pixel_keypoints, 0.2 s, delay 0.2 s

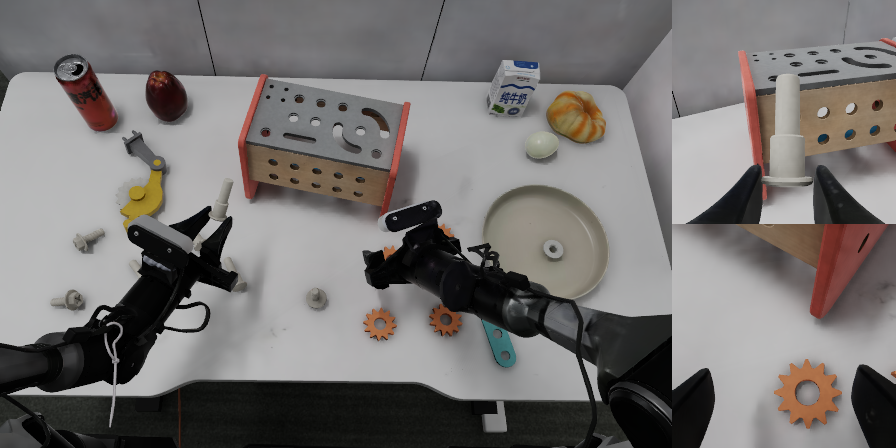R 85 38 833, -34 -18 92, 91 -31 28, 72. L -164 -4 744, 42 -69 60, 90 42 -15, 25. Camera 851, 3 -41 -91

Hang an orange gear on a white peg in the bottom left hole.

R599581506536559509589528502 L327595500386500502374491497
